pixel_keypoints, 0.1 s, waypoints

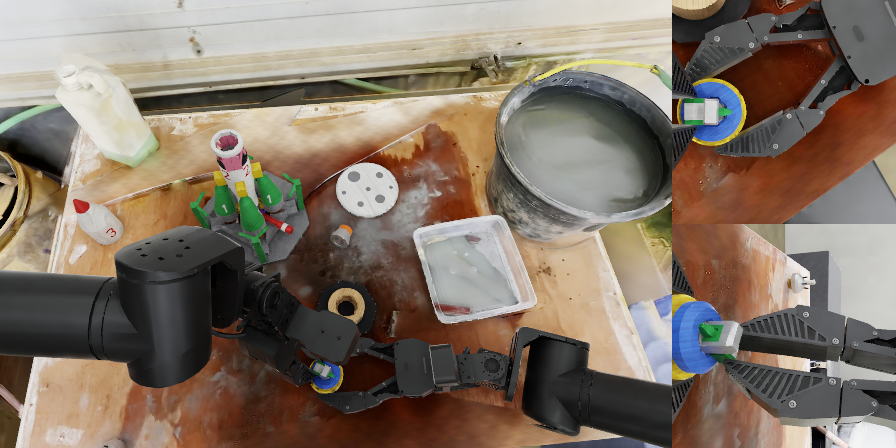R -19 243 704, -96 15 22, -5 -90 43, 55. L -39 210 664, 24 53 82, -44 81 -39, 19. Camera 761, 0 -44 -90

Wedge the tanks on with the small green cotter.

R566716493492771485490681497 L448669500466733495483682505
